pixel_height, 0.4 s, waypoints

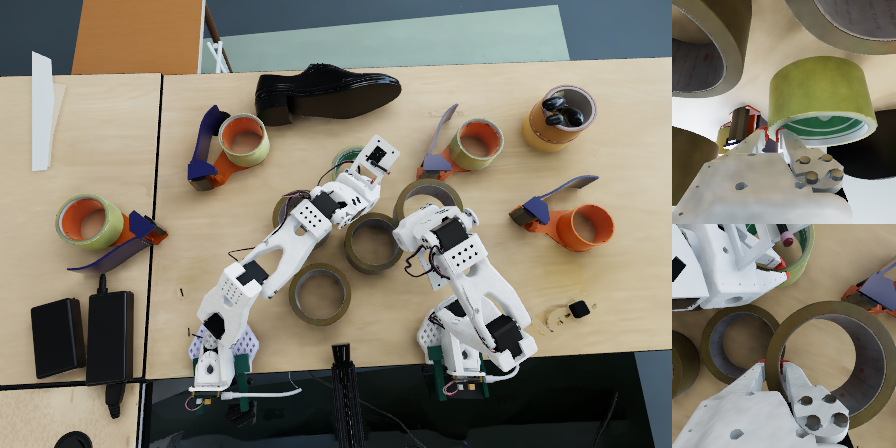R 124 582 159, -11 95 29, 87 -5 50, 9. L 66 623 247, 48 72 50, -74 3 67, 6. Camera 696, 2 96 26, 100 -2 0

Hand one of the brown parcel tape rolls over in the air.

R410224117501499500491 L368185058499500501494
